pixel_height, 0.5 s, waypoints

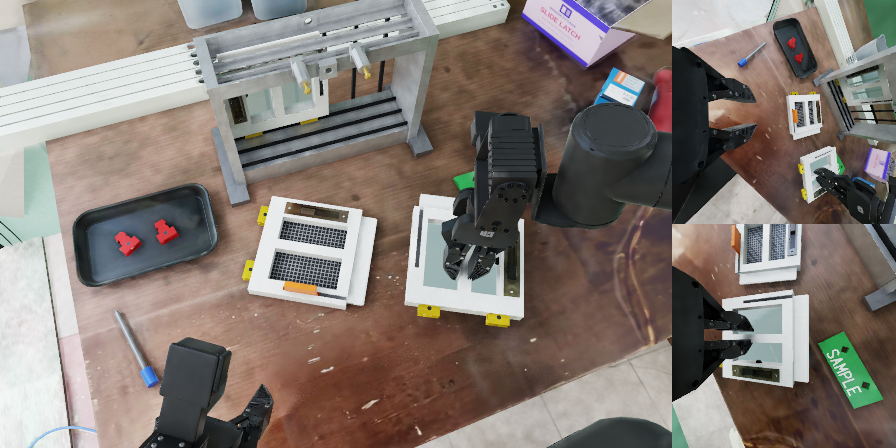R 188 716 287, -2 99 -11, 99 0 -14, 16. L -112 649 106, 15 82 55, 96 0 -26, 43. Camera 783, 0 89 45, 100 0 0

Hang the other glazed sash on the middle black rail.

R408204126565477507484 L240392133500500500501
